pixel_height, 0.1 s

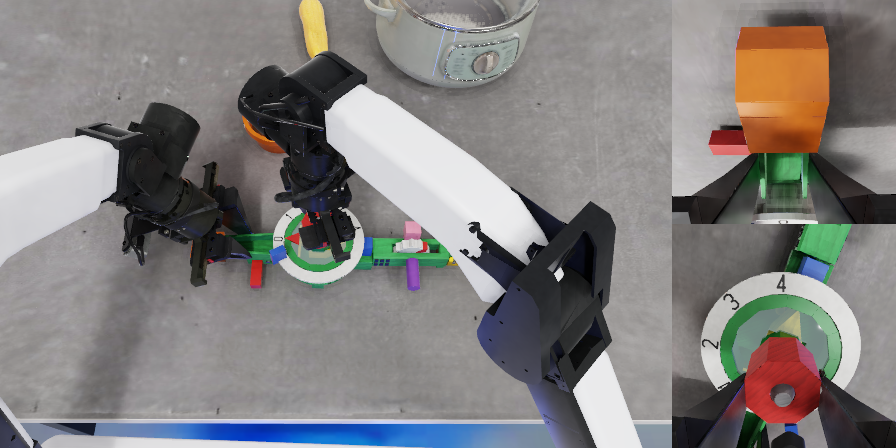R -16 612 316, -2 100 -1, 30 0 -95, 40. L -108 669 319, 52 85 -1, 1 1 100, 27. Camera 706, 1 89 46, 100 -2 0

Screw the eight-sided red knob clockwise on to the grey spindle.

R315227094500500500513 L246244036500500500473
